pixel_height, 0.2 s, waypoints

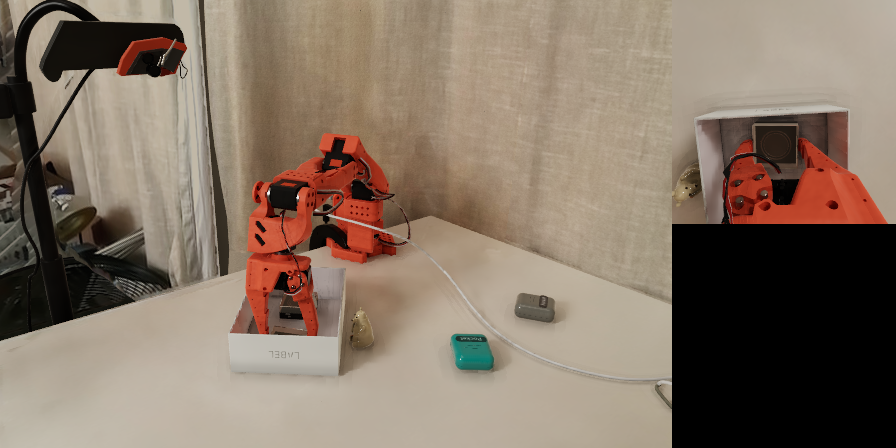R -58 339 537, -8 98 -19, -99 -6 11, 42. Camera 364, 0 36 93, 100 0 0

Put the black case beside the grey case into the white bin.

R282336025501500499514
